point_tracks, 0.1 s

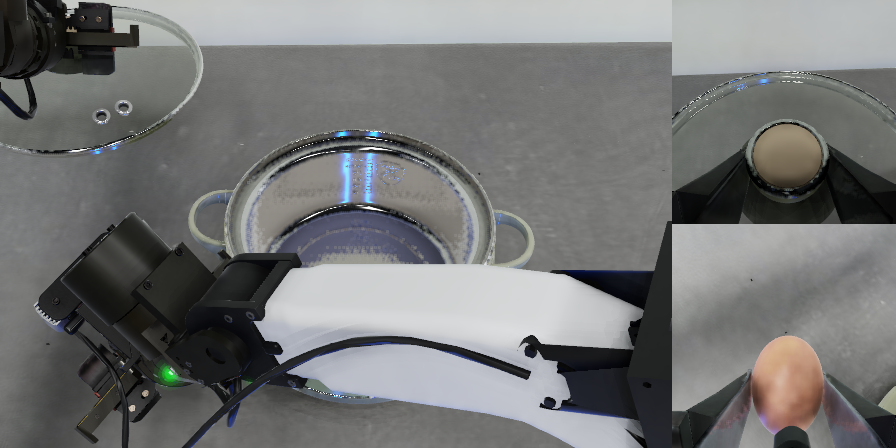R -163 101 638, -43 16 89, 59 -70 41, 42. L -252 -176 717, 2 -25 97, 100 2 -1, 46. Camera 617, 0 -69 -73
0: (177.8, 341.0, 0.531)
1: (117.7, 372.5, 0.625)
2: (168.0, 316.7, 0.650)
10: (16.7, 40.5, 0.601)
11: (105.5, 39.4, 0.716)
12: (36.3, 37.9, 0.717)

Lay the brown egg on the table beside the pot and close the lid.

0: (160.5, 336.7, 0.562)
1: (102.9, 362.0, 0.656)
2: (146.5, 314.3, 0.679)
10: (16.7, 40.4, 0.601)
11: (81.3, 39.0, 0.717)
12: (60.4, 38.6, 0.717)
